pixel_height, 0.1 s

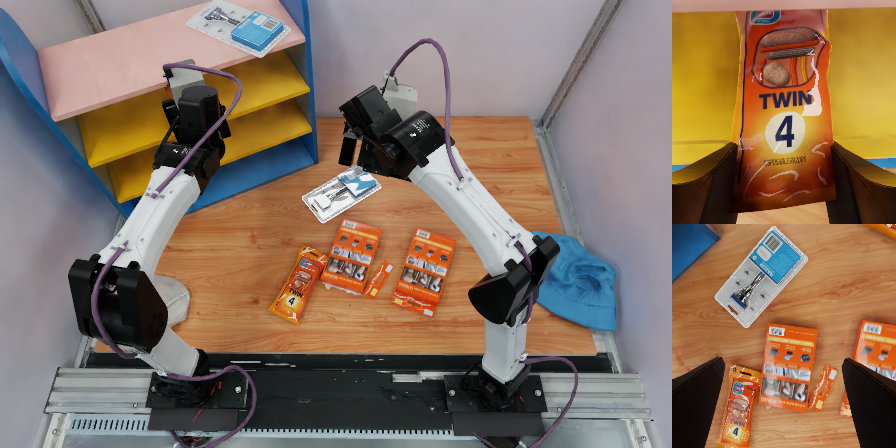R 65 668 538, 3 70 71, 97 14 -19, 89. L -297 662 639, -39 31 87, 91 0 41, 50. Camera 965, -2 86 51, 100 2 0

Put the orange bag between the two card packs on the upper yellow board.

R376160296500501500501 L198112305504504502458
